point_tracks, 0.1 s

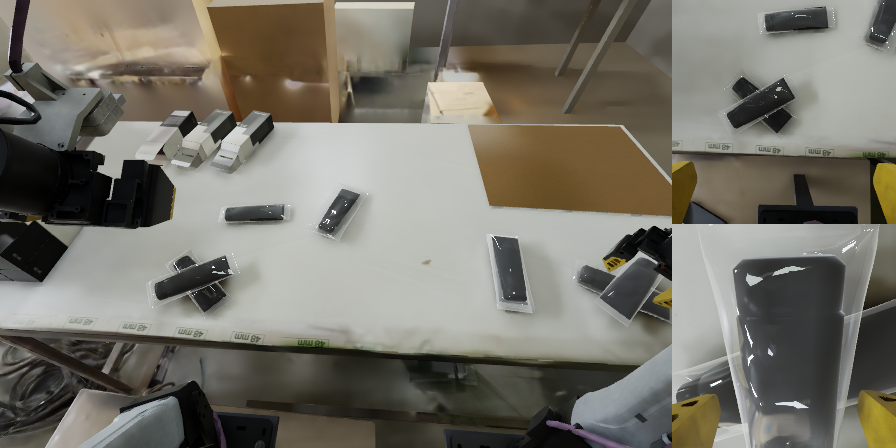R 529 101 542, -2 60 80, 62 63 -46, 70. L -242 -21 340, 6 16 98, 100 3 -7, 94. Camera 551, -5 -63 -77
0: (703.0, 244.2, 0.446)
1: (610.3, 263.9, 0.563)
2: (665.5, 301.0, 0.521)
10: (-10.9, 166.6, 0.221)
11: (166.3, 205.9, 0.336)
12: (67.6, 203.1, 0.343)

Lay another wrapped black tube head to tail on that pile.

0: (700.6, 246.5, 0.449)
1: (611.8, 267.6, 0.563)
2: (660.0, 300.3, 0.526)
10: (-10.9, 166.7, 0.221)
11: (166.3, 205.9, 0.336)
12: (67.6, 203.2, 0.343)
